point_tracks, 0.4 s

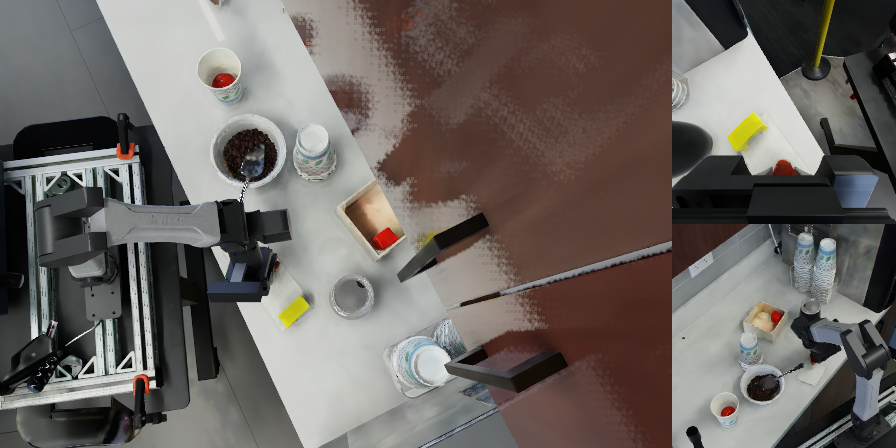R -146 109 1221, 12 73 67, -99 2 16, 32. Camera 1246, 1 -19 -98
0: (249.5, 235.4, 1.140)
1: (275.2, 278.7, 1.217)
2: (250.1, 278.8, 1.225)

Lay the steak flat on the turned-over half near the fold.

0: (248.9, 235.3, 1.138)
1: (281.4, 278.3, 1.212)
2: (243.7, 278.9, 1.224)
